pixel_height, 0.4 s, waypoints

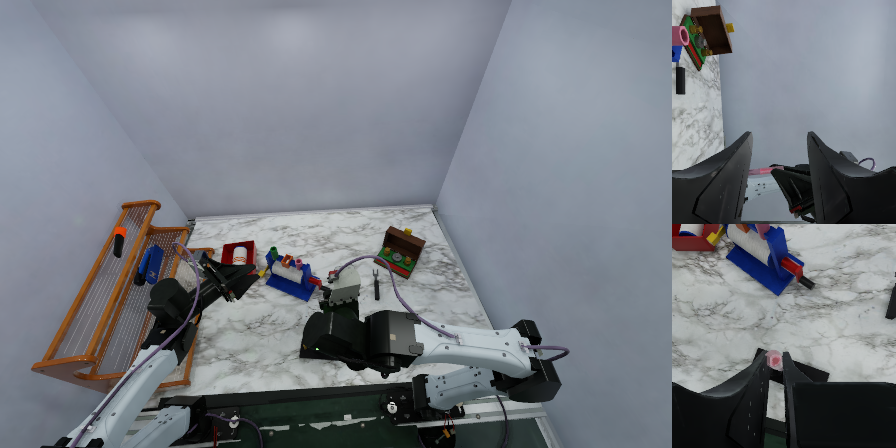R -25 607 282, -31 46 83, 95 13 28, 12. L -231 598 381, 67 0 74, 0 -100 0, 43. Camera 879, -1 74 68, 100 2 0

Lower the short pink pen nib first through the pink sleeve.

R328288292482512554488 L253272281500500500501
